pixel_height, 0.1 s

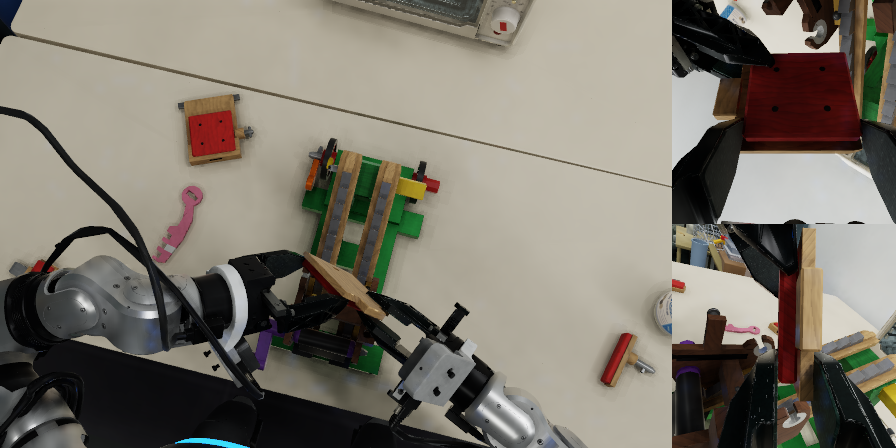R 35 636 86, -77 8 63, 58 -32 75, 15. L -17 611 106, 81 53 25, -55 53 65, 66. Camera 808, 0 97 26, 100 0 0

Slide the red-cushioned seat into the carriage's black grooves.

R368310171501498498485 L318282198500500500459
